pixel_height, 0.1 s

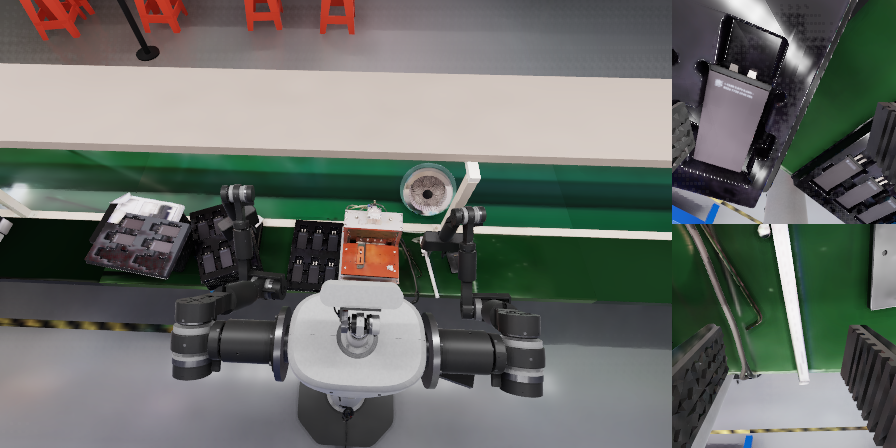R 390 1300 602, 0 100 -2, 100 0 -7, 50. L -371 1254 666, 0 100 -2, 77 1 64, 80. Camera 1445, -1 87 50, 100 1 0

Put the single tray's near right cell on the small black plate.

R434254150501499499499 L245235191500500500500
